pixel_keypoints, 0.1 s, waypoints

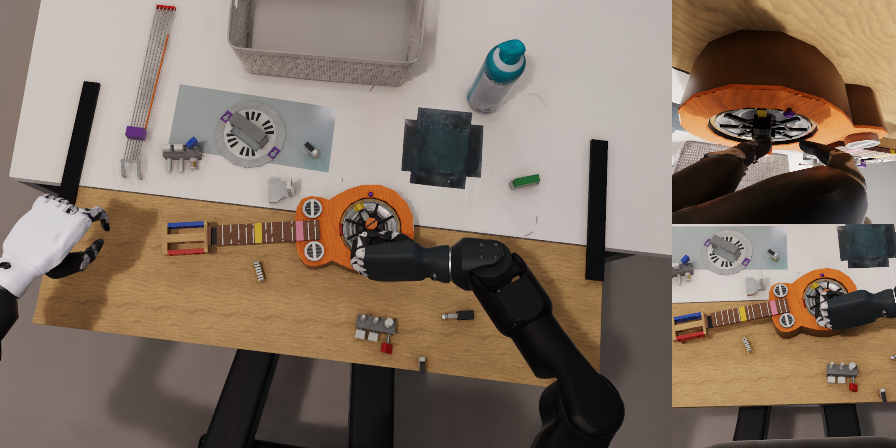R 48 23 986, -37 -46 81, -85 51 -11, 25, tips -16 95 167, -16 144 177, -33 104 137, -39 104 115, -53 104 115. L -347 19 876, 52 20 83, 45 -89 -7, 19, tips 42 110 147, 41 158 145, 50 116 106, 63 116 91, 86 113 82. Camera 1038, 0 -20 -98

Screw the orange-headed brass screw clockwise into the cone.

R562577500534516498524524501t501507497i501486496 L192495501275500501262539501t500501500i500499500l500500500
